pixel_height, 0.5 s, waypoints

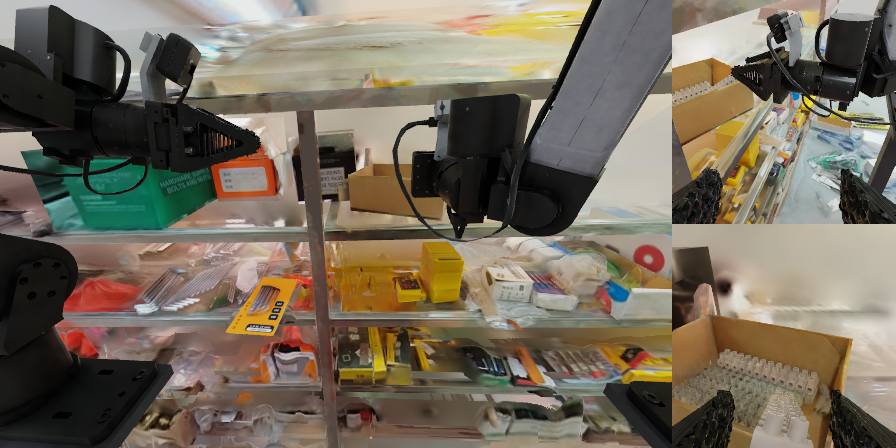R 170 85 478, 9 1 100, 100 -1 -9, 49. L -108 22 339, 96 15 23, 24 -1 -97, 60. Camera 190, -2 36 93, 100 4 0

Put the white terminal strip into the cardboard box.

R443157128489493498501 L248143168500500500501
